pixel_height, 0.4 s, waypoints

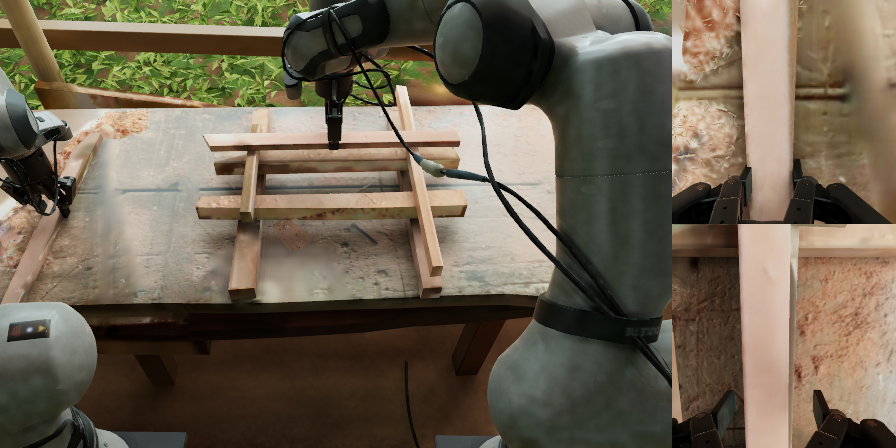R 5 684 845, 0 100 0, -4 0 100, 73. L -576 784 708, 0 100 0, 100 0 2, 37. Camera 797, 1 75 66, 100 -2 0

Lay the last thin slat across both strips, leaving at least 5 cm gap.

R350120165499500500501 L040185094500501500463
